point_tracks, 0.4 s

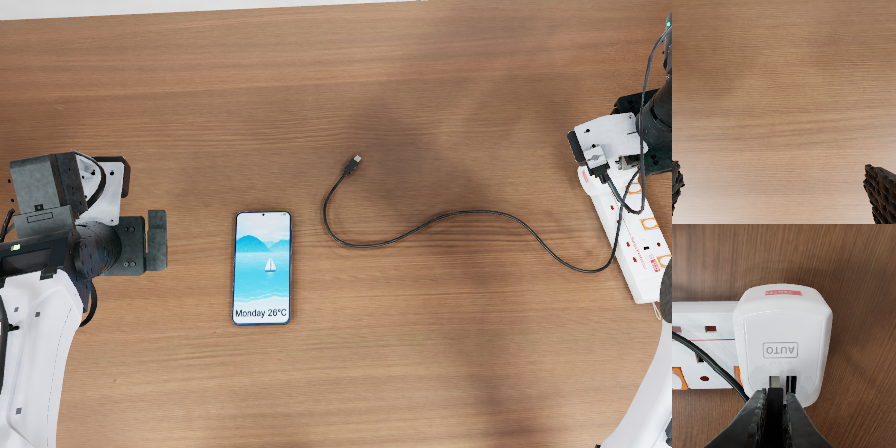R 383 -85 910, 1 33 95, -23 -92 32, 7. L -261 14 842, -1 -10 100, 100 -1 1, 88. Camera 906, 0 -36 -93
0: (670.3, 115.8, 0.797)
1: (632.9, 168.6, 0.906)
2: (625.3, 150.1, 0.914)
10: (85.1, 248.4, 0.722)
11: (164.9, 235.0, 0.842)
12: (75.0, 235.6, 0.842)

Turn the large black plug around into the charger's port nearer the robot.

0: (658.1, 129.9, 0.828)
1: (621.9, 184.2, 0.933)
2: (616.0, 171.4, 0.941)
10: (85.1, 248.4, 0.722)
11: (165.2, 235.0, 0.842)
12: (74.8, 235.6, 0.842)
